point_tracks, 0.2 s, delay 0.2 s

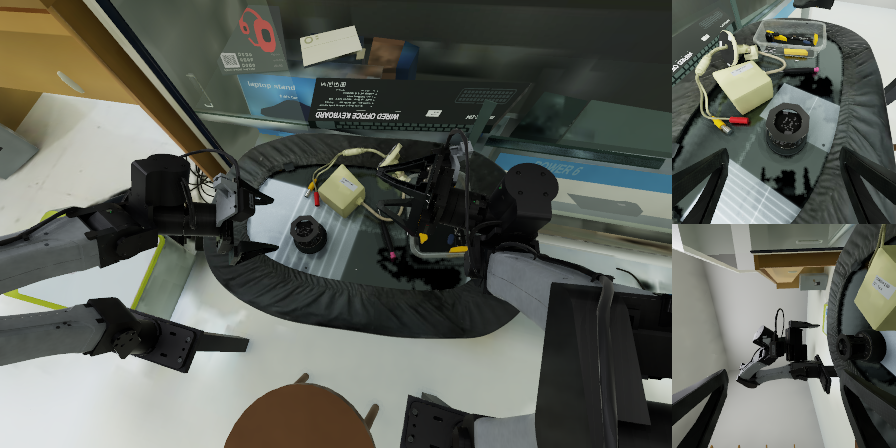R 79 -53 479, -93 -27 25, 12 41 90, 98. L -127 -2 573, 87 5 48, 17 90 -40, 97. Camera 612, -13 -39 -91
0: (465.4, 210.1, 0.450)
1: (387.5, 169.1, 0.426)
2: (385.4, 207.7, 0.533)
10: (198.8, 219.2, 0.515)
11: (271.1, 252.0, 0.550)
12: (266.1, 196.2, 0.597)

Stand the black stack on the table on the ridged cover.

0: (465.5, 210.1, 0.450)
1: (387.7, 169.0, 0.426)
2: (385.5, 207.8, 0.533)
10: (195.3, 219.2, 0.510)
11: (267.7, 254.3, 0.544)
12: (263.7, 197.6, 0.594)
